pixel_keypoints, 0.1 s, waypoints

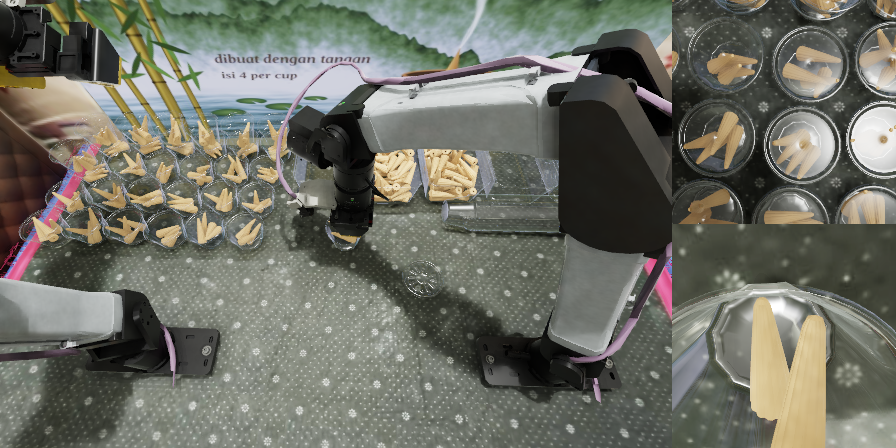R 30 1 575, 3 50 86, 11 -86 50, 13. L -337 -186 400, 4 6 100, 100 -1 -4, 94. Camera 552, -2 -52 -85

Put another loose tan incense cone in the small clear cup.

R517445507516515504518496501 L131179500
